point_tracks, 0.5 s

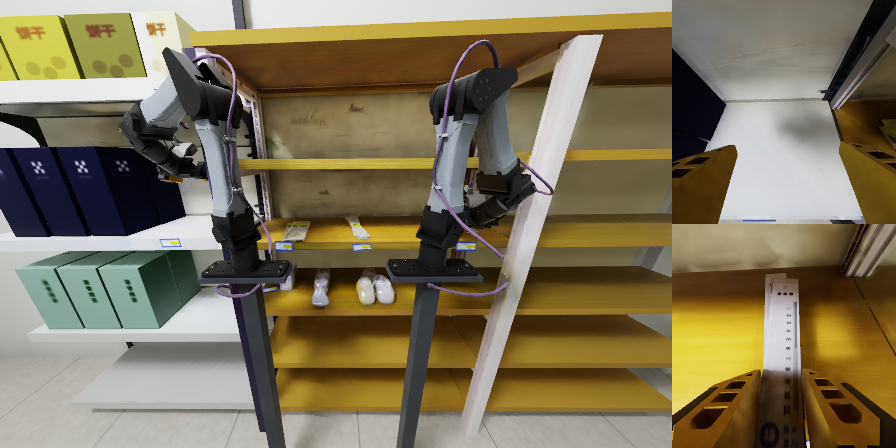R 444 2 699, -2 33 94, 100 1 2, 35. L -504 -161 709, 2 28 96, 100 -3 -1, 93. Camera 264, -2 -95 -31
0: (488.0, 211.2, 0.586)
1: (454.8, 224.4, 0.698)
2: (470.3, 224.7, 0.699)
10: (165.9, 158.8, 0.593)
11: (209.9, 178.3, 0.708)
12: (178.4, 179.2, 0.709)

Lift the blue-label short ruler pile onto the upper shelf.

0: (489.7, 205.8, 0.537)
1: (464.3, 220.4, 0.652)
2: (470.9, 220.4, 0.649)
10: (165.9, 158.7, 0.593)
11: (210.0, 178.3, 0.708)
12: (178.4, 179.2, 0.709)
